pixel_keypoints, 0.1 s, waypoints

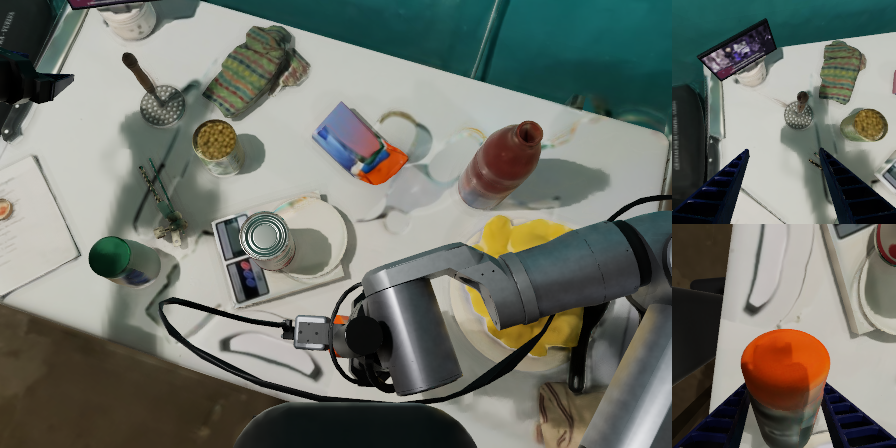R 38 171 783, -19 27 94, 5 -96 29, 62. L -396 -215 722, 26 -36 90, 91 41 -10, 72. Camera 910, 0 -23 -97

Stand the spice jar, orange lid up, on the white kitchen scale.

R558636505519672502515630485 L140279500243286500183246501
